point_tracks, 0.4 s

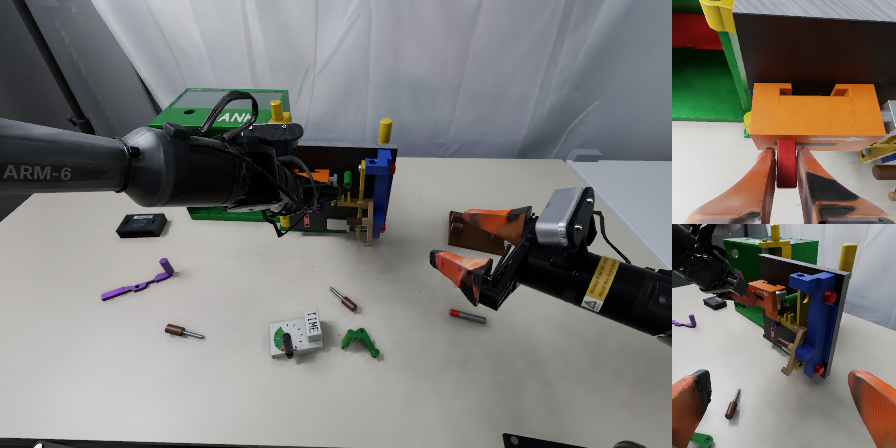R 163 17 397, -70 -30 64, 69 -48 53, 99. L -71 -45 515, 6 1 100, 100 0 -6, 12. Camera 481, 0 -72 -70
0: (571.6, 274.1, 0.320)
1: (437.6, 261.9, 0.365)
2: (481.1, 215.5, 0.429)
10: (275.5, 188.5, 0.395)
11: (303.3, 197.2, 0.514)
12: (284.7, 197.3, 0.516)

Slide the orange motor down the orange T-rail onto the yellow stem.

0: (571.6, 274.2, 0.319)
1: (437.4, 262.1, 0.365)
2: (481.1, 215.4, 0.429)
10: (280.1, 193.1, 0.400)
11: (300.1, 201.5, 0.520)
12: (288.4, 201.0, 0.520)
